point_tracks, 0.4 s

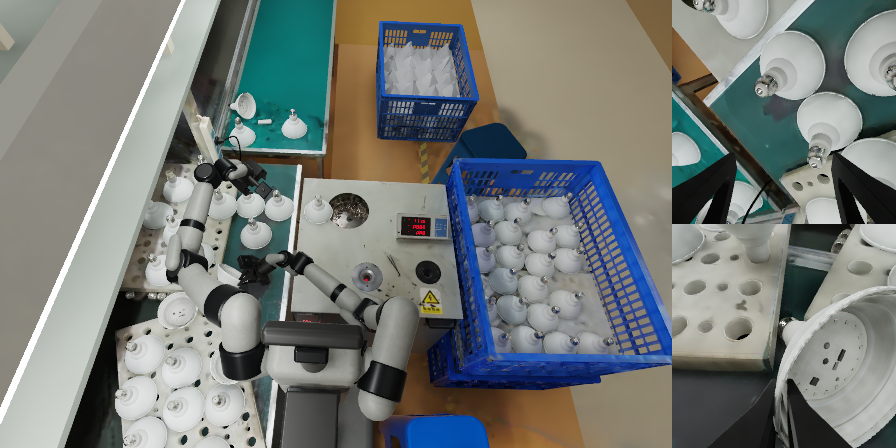R -329 203 1294, -82 56 16, -41 -75 51, 6. L -274 -136 1299, 20 26 95, -66 75 -7, 60. Camera 1354, 2 -51 -86
0: (267.8, 264.2, 1.275)
1: (241.5, 286.2, 1.287)
2: (239.4, 279.9, 1.300)
10: (241.7, 171.1, 1.186)
11: (249.1, 193.2, 1.296)
12: (264.6, 176.1, 1.302)

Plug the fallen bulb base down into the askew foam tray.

0: (267.6, 262.7, 1.265)
1: (240.9, 284.2, 1.279)
2: (239.3, 279.3, 1.289)
10: (241.8, 171.0, 1.186)
11: (249.1, 193.2, 1.296)
12: (264.7, 176.0, 1.302)
